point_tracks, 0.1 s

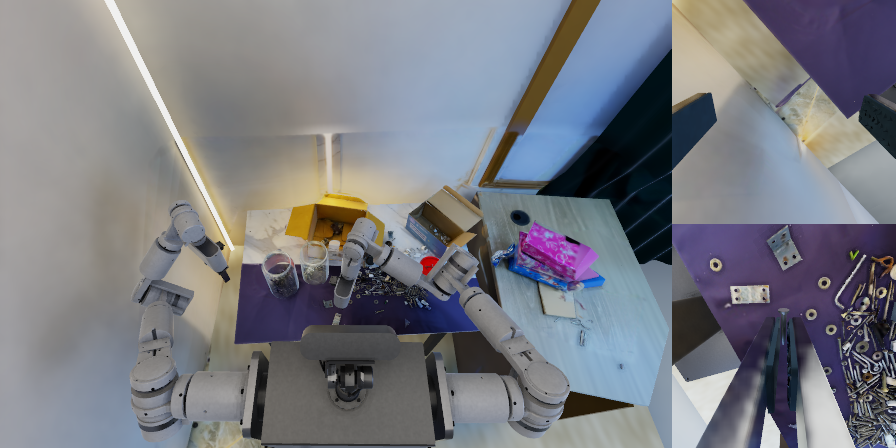R 31 246 1213, -5 55 83, 32 -78 54, 4. L -396 151 1180, 3 59 80, 76 51 -41, 94. Camera 1275, 0 -55 -83
0: (347.7, 281.5, 1.113)
1: (343.9, 299.4, 1.207)
2: (346.1, 293.0, 1.220)
10: (204.7, 250.3, 1.084)
11: (227.4, 279.6, 1.157)
12: (206.0, 260.1, 1.204)

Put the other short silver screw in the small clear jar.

0: (344.2, 270.4, 1.105)
1: (338.8, 287.8, 1.201)
2: (341.0, 282.8, 1.211)
10: (204.7, 250.3, 1.084)
11: (227.3, 279.6, 1.157)
12: (206.0, 260.1, 1.204)
